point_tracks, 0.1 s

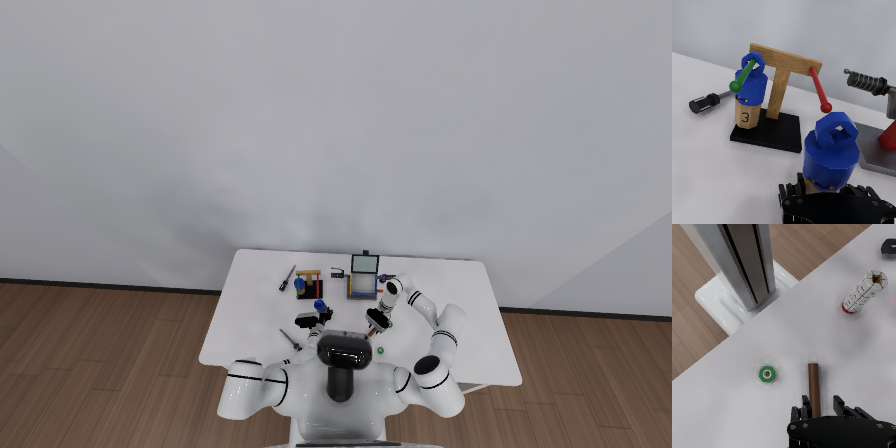R 172 466 1182, -17 75 64, -71 -54 45, 33. L -60 410 1249, 12 -25 96, 97 -18 -16, 42. Camera 1281, 0 -63 -78
0: (382.1, 313.7, 1.106)
1: (379.1, 332.3, 1.170)
2: (369.9, 323.8, 1.194)
10: (318.8, 326.5, 1.133)
11: (329.7, 309.8, 1.243)
12: (317.1, 311.5, 1.254)

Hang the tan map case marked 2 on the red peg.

0: (382.1, 313.7, 1.106)
1: (379.2, 332.4, 1.170)
2: (369.9, 323.8, 1.194)
10: (319.0, 322.5, 1.142)
11: (325.0, 306.6, 1.256)
12: (320.9, 307.3, 1.259)
